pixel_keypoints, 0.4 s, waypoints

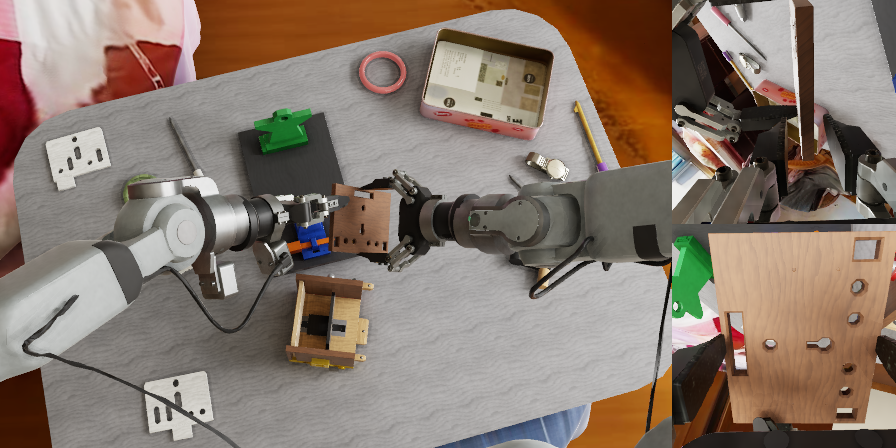R 36 -4 1133, -74 0 68, -6 100 -6, 93. L 0 -33 1093, 66 -17 73, -74 0 67, 24. Camera 1254, 0 -33 -95

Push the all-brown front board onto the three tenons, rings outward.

R592495500526458499523532501 L451482517498462517524460515
